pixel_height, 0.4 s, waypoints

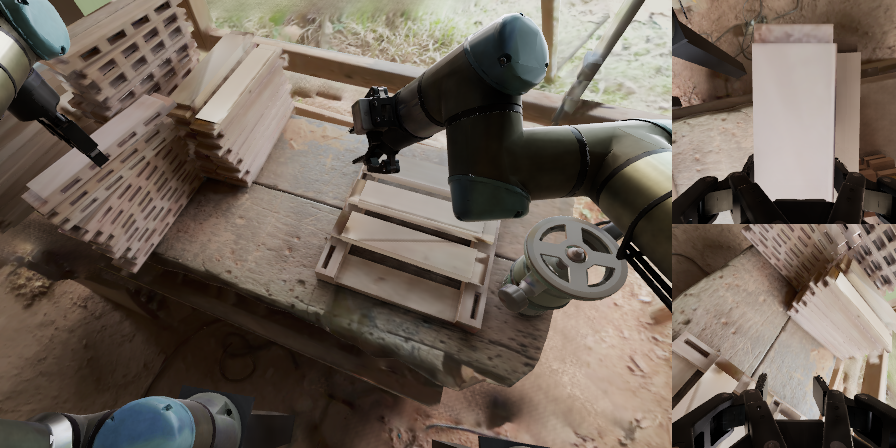R 10 436 427, -48 77 42, -12 -54 84, 50. L -529 453 455, 8 100 -4, -83 9 55, 74. Camera 763, -6 86 51, 100 7 0

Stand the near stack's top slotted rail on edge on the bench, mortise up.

R279152327530453497499 L158176288480487461460
